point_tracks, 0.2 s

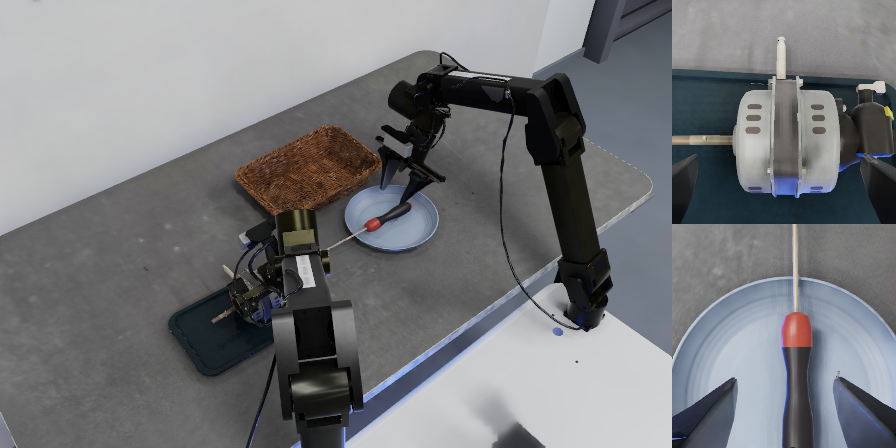R 116 -64 1342, -38 84 38, -65 -54 54, 51. L -126 103 1152, -44 20 88, 76 -44 48, 87. Camera 996, 0 -71 -70
0: (419.5, 139.1, 1.297)
1: (406.4, 201.5, 1.323)
2: (381.8, 183.5, 1.361)
10: (288.8, 274.3, 1.047)
11: (287.3, 269.1, 1.178)
12: (236.9, 299.1, 1.126)

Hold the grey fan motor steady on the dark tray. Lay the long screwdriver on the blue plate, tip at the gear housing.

0: (419.6, 139.1, 1.297)
1: (406.7, 201.6, 1.323)
2: (381.8, 183.4, 1.362)
10: (293.9, 261.3, 1.009)
11: (292.8, 255.7, 1.140)
12: (241.1, 288.1, 1.091)
